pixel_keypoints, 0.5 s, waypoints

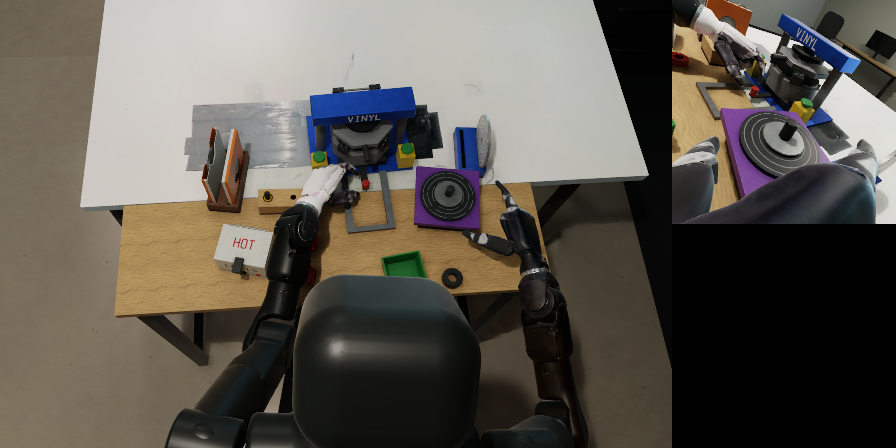R 295 -31 1164, -75 -46 48, 49 -87 -7, 102, tips -18 53 184, -15 164 183, -27 87 128, -44 92 126, -64 97 121. L 47 -90 1285, 72 12 69, -1 -98 18, 37, tips -2 98 164, -4 158 169, 13 111 115, 30 104 112, 46 110 111. Camera 1180, 1 -40 -92

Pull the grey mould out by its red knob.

L493426510530424509531456510t500500500
